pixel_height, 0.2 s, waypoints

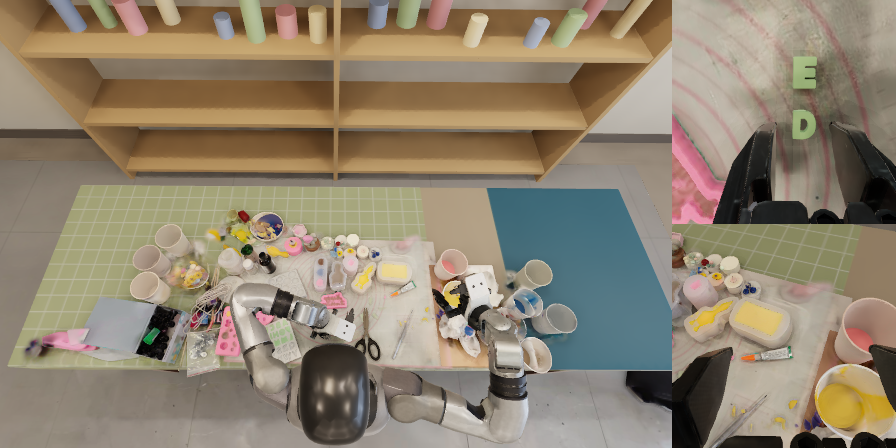R 288 814 239, -30 61 73, 94 5 34, 81. L -9 1012 164, 22 97 -12, -41 -1 -91, 29. Camera 1024, 1 89 45, 100 -1 0

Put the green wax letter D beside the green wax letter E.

R450286210500500500500 L331330017500501500503
